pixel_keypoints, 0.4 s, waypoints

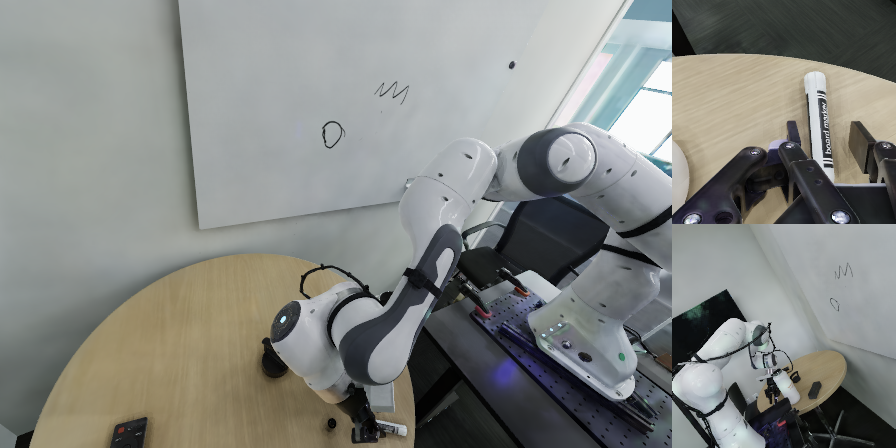R 91 413 565, 50 76 41, -12 53 -84, 41. Camera 655, 21 -81 -55

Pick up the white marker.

R515753504540768513540823505
